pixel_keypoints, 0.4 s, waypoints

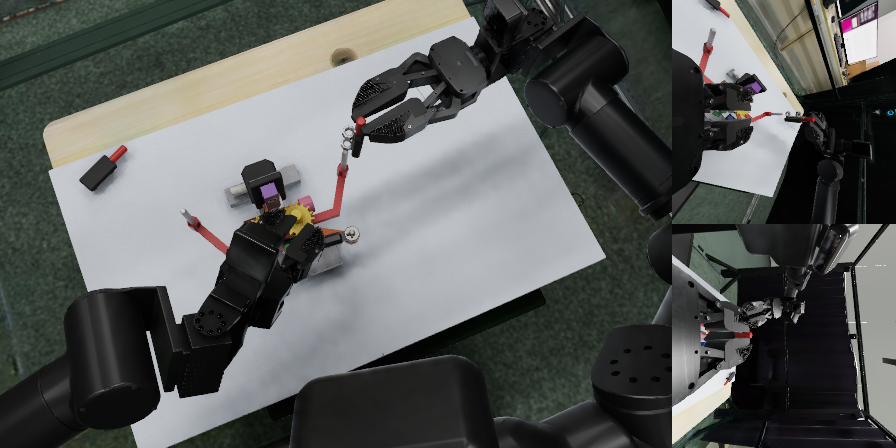R 39 -133 842, -86 48 -20, -51 -83 24, 12. L -50 4 865, 35 -53 77, 89 45 -10, 15. Camera 1046, 1 -28 -96

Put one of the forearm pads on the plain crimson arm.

R606290509534359511525341508 L422586500475515500449495500
